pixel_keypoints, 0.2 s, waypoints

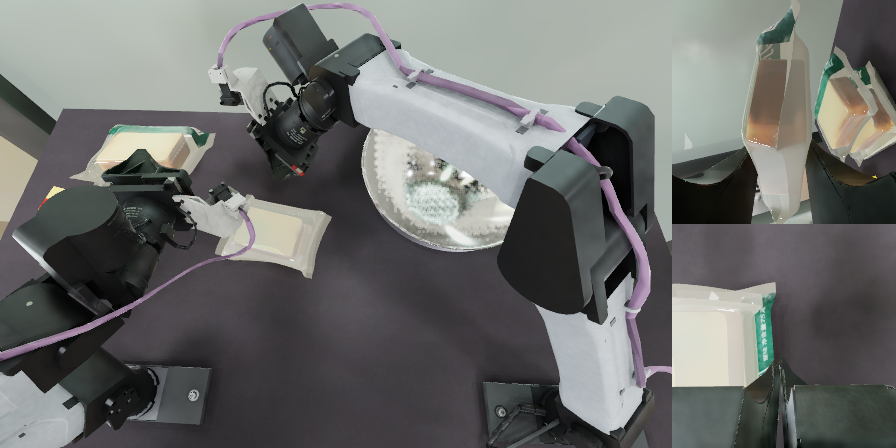R -99 -83 537, -68 30 67, 25 -76 60, 0. L -260 -83 452, 2 -77 63, 4 63 77, 32. Camera 555, -3 -39 -92

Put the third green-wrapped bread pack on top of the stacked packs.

R487373500439431500443419500 L265489554319421547306382562
